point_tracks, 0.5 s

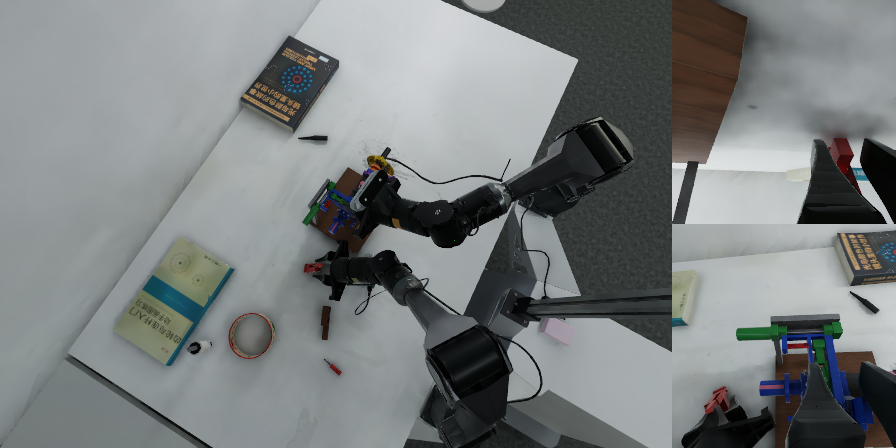R 35 -52 729, -64 -25 73, 57 -79 23, 33. L -39 114 859, -67 8 74, -14 96 -24, 31. Camera 876, 0 -26 -97
0: (395.5, 212.2, 0.641)
1: (345.5, 209.5, 0.723)
2: (359.5, 190.3, 0.735)
10: (354.2, 270.1, 0.770)
11: (318.7, 279.6, 0.853)
12: (321.9, 259.4, 0.865)

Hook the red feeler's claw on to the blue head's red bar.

0: (397.9, 212.6, 0.636)
1: (347.4, 210.0, 0.718)
2: (361.3, 190.6, 0.730)
10: (354.2, 270.0, 0.763)
11: (319.4, 273.4, 0.850)
12: (320.7, 265.4, 0.854)
